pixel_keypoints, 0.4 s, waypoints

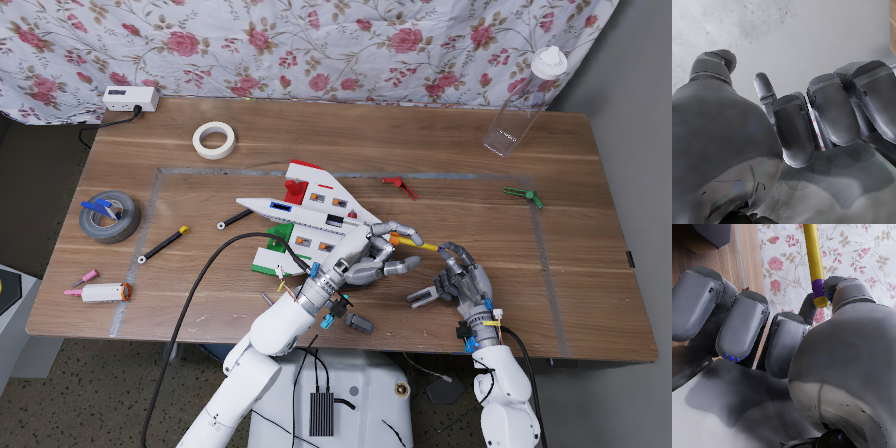R 227 53 844, -71 -70 -8, -22 33 -92, 9, tips -33 -158 228, -32 -174 230, -13 -144 135, 8 -147 132, 28 -154 129. L 134 46 659, 97 13 -22, 24 -79 57, 23, tips -59 149 224, -58 181 224, -25 147 126, -5 154 128, 13 161 121. Camera 947, 1 -43 -90

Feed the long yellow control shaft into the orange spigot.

R638592502599531497598537507t500500500i500501500r500500500 L510525501582523502578559498t500501500i500499500
